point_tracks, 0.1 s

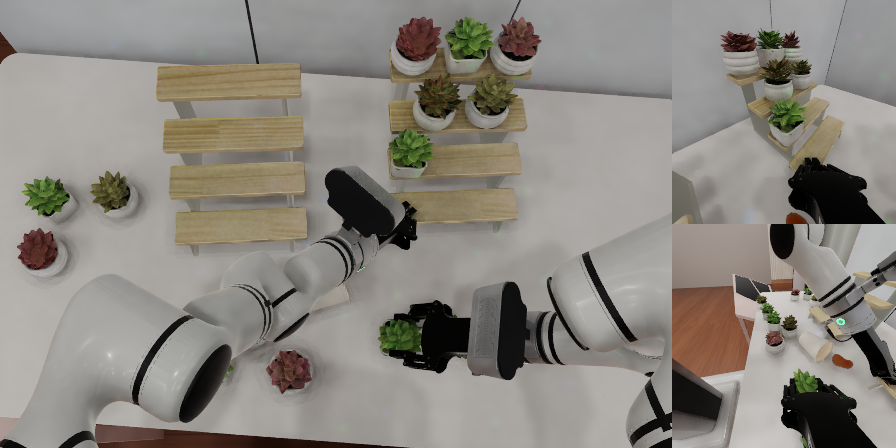R 92 153 780, -71 13 69, 16 -93 34, 43. L 104 -19 853, 52 -30 80, 72 66 -22, 6. Camera 850, 2 -34 -94
0: (481.3, 336.7, 0.697)
1: (400.5, 359.1, 0.769)
2: (406.1, 313.5, 0.791)
10: (367.2, 237.1, 0.757)
11: (412.4, 217.2, 0.850)
12: (399.2, 205.4, 0.855)

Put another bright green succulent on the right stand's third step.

0: (494.2, 322.4, 0.658)
1: (410.1, 327.5, 0.739)
2: (412.7, 312.4, 0.746)
10: (365.2, 241.4, 0.760)
11: (409.7, 222.4, 0.854)
12: (396.4, 210.5, 0.860)
